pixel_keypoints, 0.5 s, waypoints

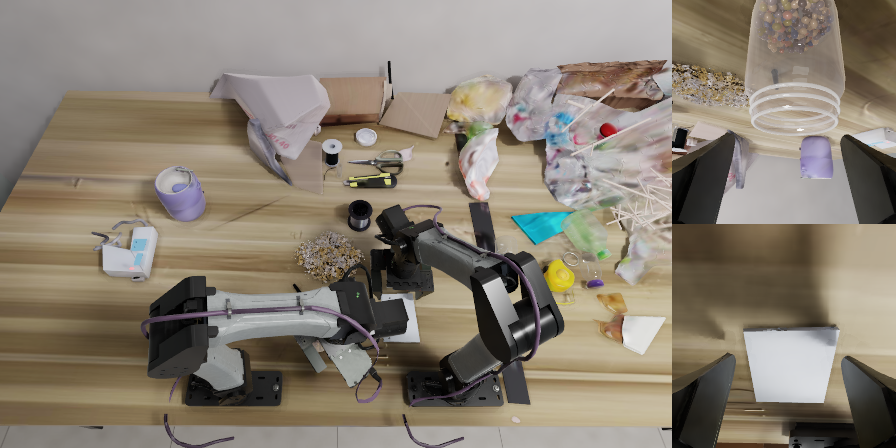R 149 167 957, -2 43 90, 100 1 1, 86. L -37 188 824, -19 28 94, -82 48 -31, 86. Camera 926, 2 -54 -84

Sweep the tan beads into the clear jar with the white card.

R575558453541591452590592452 L483603466455652460503607466
